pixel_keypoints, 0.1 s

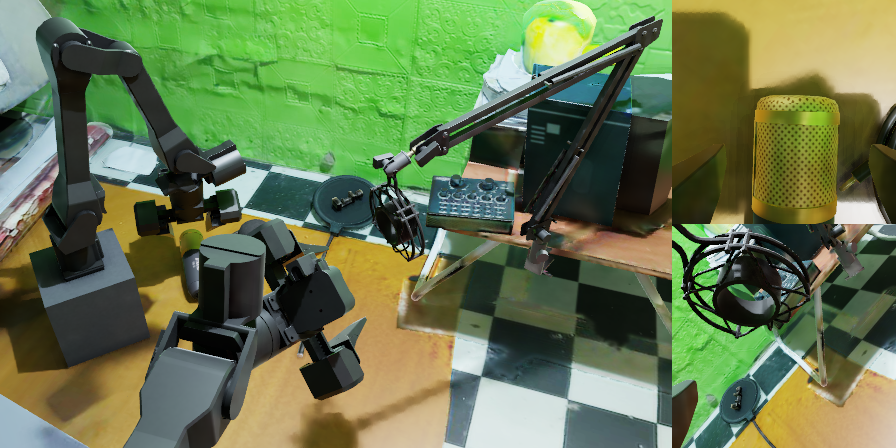R 2 71 766, 58 -25 77, 47 88 -7, 85. L -279 12 1314, -15 46 87, 96 -16 24, 61. Camera 927, 0 -76 -64

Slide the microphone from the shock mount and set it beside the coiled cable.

R431653500479530500525660500 L353435476379479479333489477
